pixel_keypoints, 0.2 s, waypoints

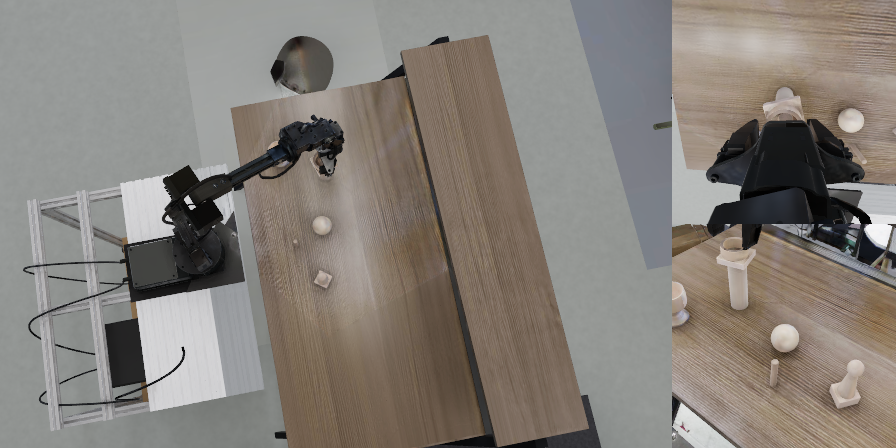R -27 -135 1234, -2 19 98, 28 95 -17, 50. Camera 1323, -1 -18 -98

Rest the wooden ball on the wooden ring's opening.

R485383481481384484492437483
